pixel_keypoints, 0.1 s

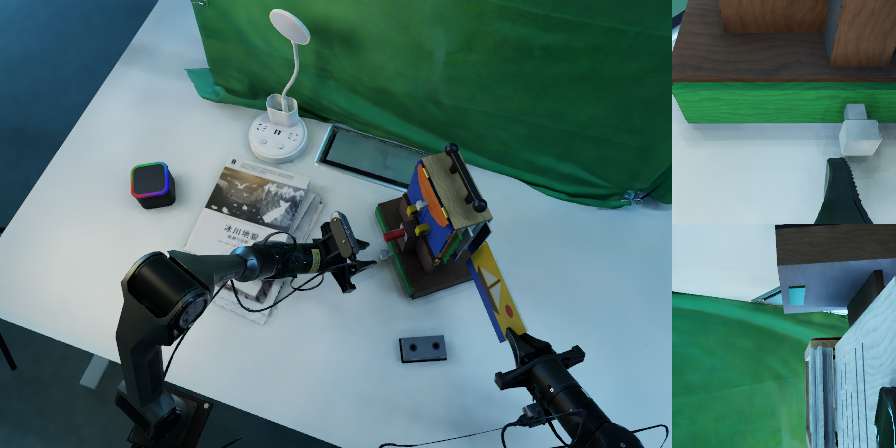R 292 183 849, -30 -53 79, -95 25 -19, 4. L 60 62 1035, 79 0 61, 31 86 -40, 35. Camera 1020, 0 -42 -91

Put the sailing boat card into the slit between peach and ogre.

R722750500681662499671667500 L481550500534567499525526501
